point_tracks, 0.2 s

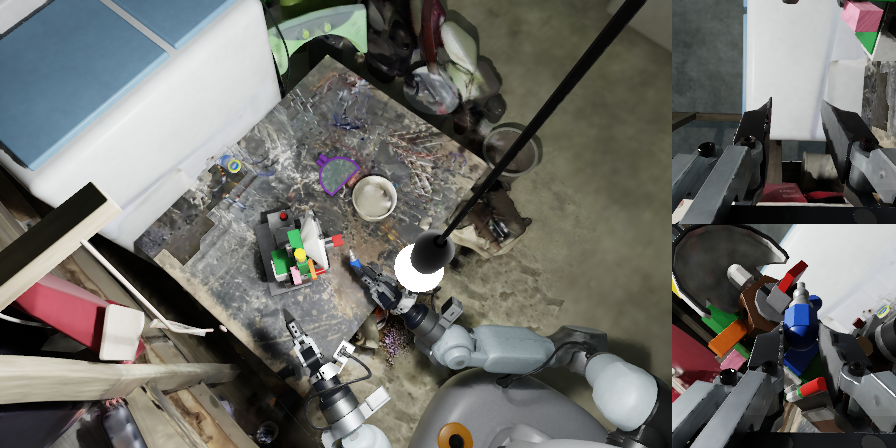R 47 97 961, -77 -64 -7, 21 -35 92, 20. L -98 181 844, -53 -80 28, 2 33 95, 31. Camera 1099, 0 -33 -94
0: (396.4, 299.0, 0.969)
1: (355.3, 270.1, 0.943)
2: (358.1, 262.4, 0.979)
10: (318.2, 367.5, 0.810)
11: (288.9, 315.5, 0.868)
12: (285.7, 312.4, 0.820)

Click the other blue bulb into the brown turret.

0: (382.5, 307.5, 0.971)
1: (343.4, 275.3, 0.951)
2: (344.8, 271.6, 0.970)
10: (318.1, 367.5, 0.810)
11: (288.8, 315.5, 0.868)
12: (285.6, 312.4, 0.820)
